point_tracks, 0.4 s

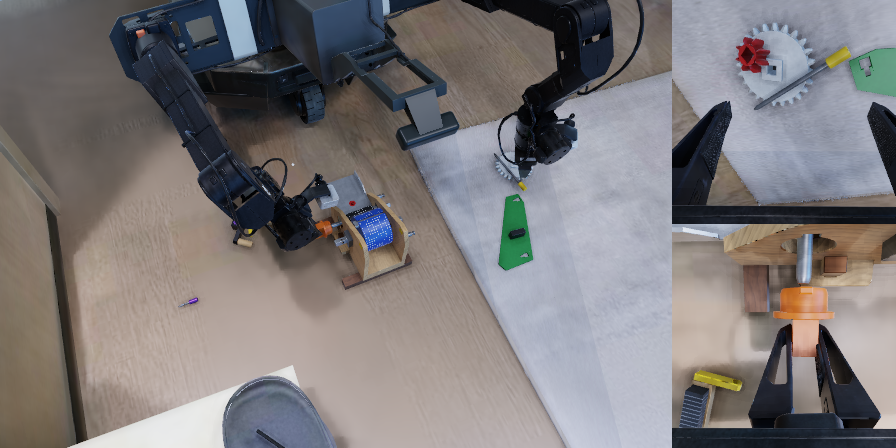R -43 11 1216, 45 28 85, 38 80 -47, 15. L 453 -163 1274, 26 32 91, -15 95 -29, 92. Camera 1129, 0 -52 -86
0: (289.4, 213.1, 1.115)
1: (314.4, 222.6, 1.225)
2: (320.0, 234.8, 1.208)
10: (529.6, 131.8, 1.164)
11: (524.8, 177.3, 1.258)
12: (526.9, 134.7, 1.290)

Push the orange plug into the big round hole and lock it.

0: (295.2, 211.4, 1.115)
1: (320.9, 223.5, 1.221)
2: (324.1, 230.5, 1.212)
10: (529.6, 131.8, 1.164)
11: (524.8, 177.6, 1.257)
12: (526.9, 134.5, 1.290)
